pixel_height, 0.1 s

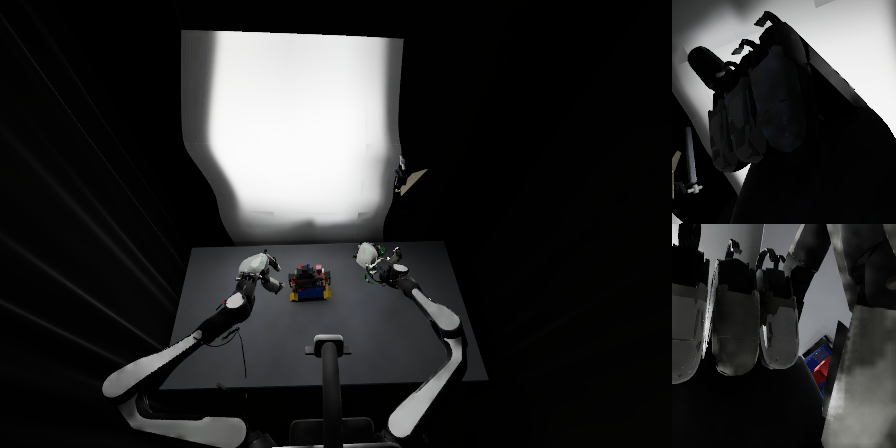R 201 1094 675, 23 93 29, 78 0 -62, 10, tips 31 92 72, 33 56 77, 25 75 10, 40 75 -2, 55 74 -17. L -175 951 508, 87 41 28, -31 0 95, 47, tips 33 -110 72, 34 -36 75, 16 -73 11, 30 -72 -4, 44 -72 -18. Camera 1192, 2 79 62, 100 -3 0

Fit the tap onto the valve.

R378253139501500503490t500500500i500500500m500500500 L281271254509507496497t500499500i500500500r500500500
